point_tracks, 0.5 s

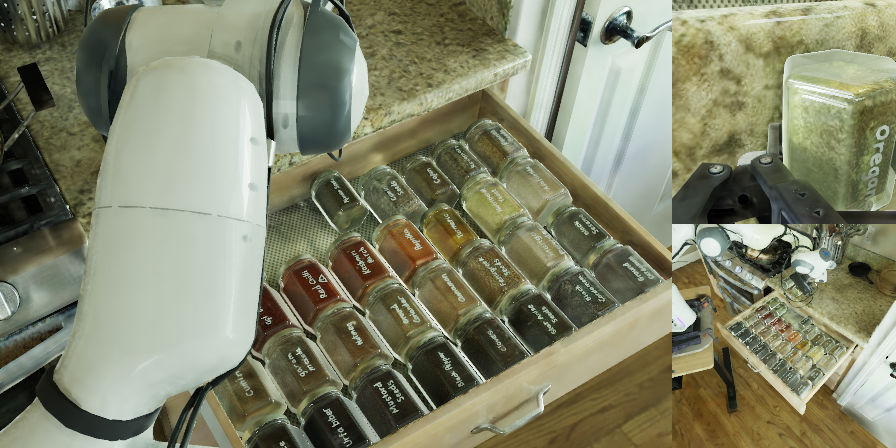R -150 -144 1224, -45 71 55, -76 2 -65, 60. Camera 852, 0 -67 -74
0: (264.4, 53.3, 1.158)
1: (253.6, 123.6, 1.250)
2: (206.4, 120.7, 1.198)

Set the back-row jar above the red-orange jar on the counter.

0: (264.7, 53.4, 1.158)
1: (259.5, 124.2, 1.256)
2: (201.3, 120.8, 1.192)
